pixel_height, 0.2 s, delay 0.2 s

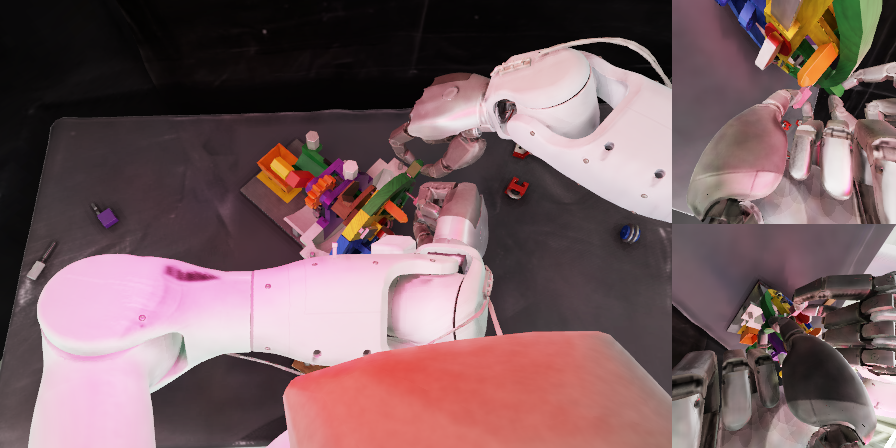R 120 615 335, -12 99 -8, 71 2 -70, 14, tips -43 -83 196, -42 -104 195, -25 -78 97, -5 -81 91, 14 -87 81. L 132 635 276, -35 68 64, 64 -32 69, 9, tips -41 85 192, -42 103 192, -27 76 99, -5 79 94, 13 84 84. Camera 803, 0 93 37, 100 0 0

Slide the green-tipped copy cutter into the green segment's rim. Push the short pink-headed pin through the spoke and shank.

R418165188500500500486t500500500m500500500 L424206168500500500491t500500500i500500500m500500500
